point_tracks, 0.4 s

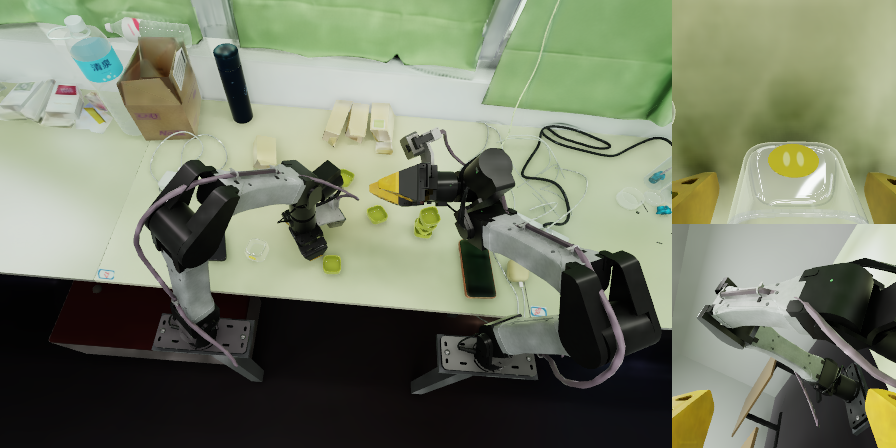R 80 -69 675, -99 -1 -10, -10 0 99, 79. L -77 38 928, -3 49 87, 48 77 -42, 74. Camera 852, 2 -48 -88
0: (444.9, 186.9, 0.687)
1: (386.9, 182.8, 0.626)
2: (374.7, 188.4, 0.724)
10: (302.8, 214.3, 0.824)
11: (313.5, 254.5, 0.909)
12: (296.8, 224.5, 0.948)

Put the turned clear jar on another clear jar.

0: (444.9, 186.8, 0.688)
1: (386.9, 182.9, 0.626)
2: (374.7, 188.4, 0.724)
10: (303.0, 210.3, 0.812)
11: (314.0, 251.5, 0.897)
12: (296.9, 221.1, 0.936)
